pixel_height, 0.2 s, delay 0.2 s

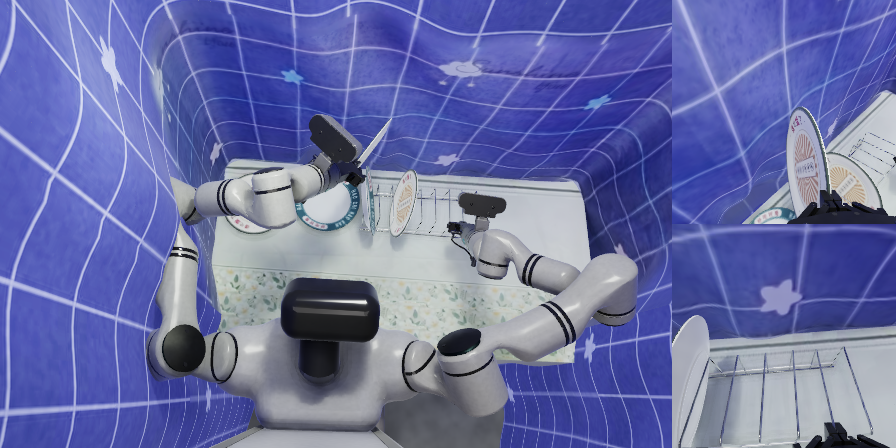R 324 1184 396, 7 87 49, 99 0 -14, 3. L 43 937 447, 42 75 51, 71 8 -70, 3. Camera 1292, 0 95 32, 100 0 0

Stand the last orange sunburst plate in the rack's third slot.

R463225108500500500497 L378166374484472496497
